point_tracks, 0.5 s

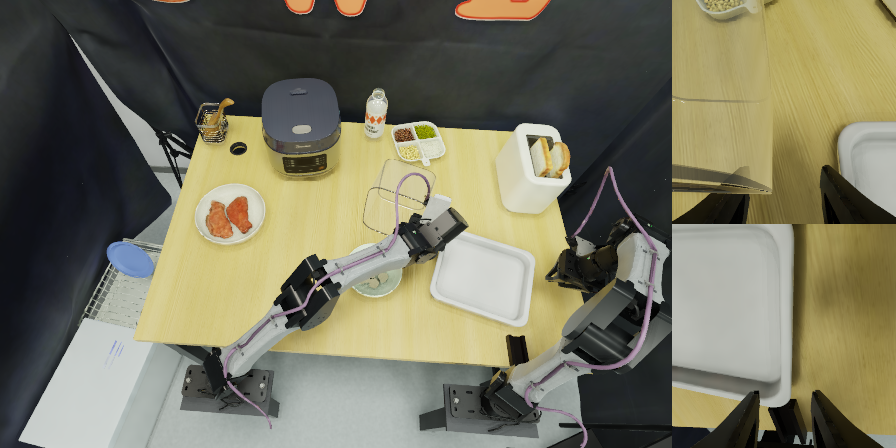R 539 137 937, -23 40 88, 91 42 5, 29. L 244 -1 1016, 26 -29 92, 94 30 -17, 39. Camera 1009, 0 -49 -87
0: (597.4, 264.6, 0.830)
1: (547.4, 275.7, 0.935)
2: (565.2, 283.9, 0.938)
10: (426.3, 238.3, 0.905)
11: (438.9, 227.1, 1.011)
12: (417.3, 220.5, 1.021)

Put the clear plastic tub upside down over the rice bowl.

0: (597.3, 264.7, 0.830)
1: (547.3, 275.7, 0.935)
2: (565.1, 284.0, 0.938)
10: (423.6, 232.4, 0.898)
11: (436.2, 222.7, 1.006)
12: (413.9, 216.0, 1.015)
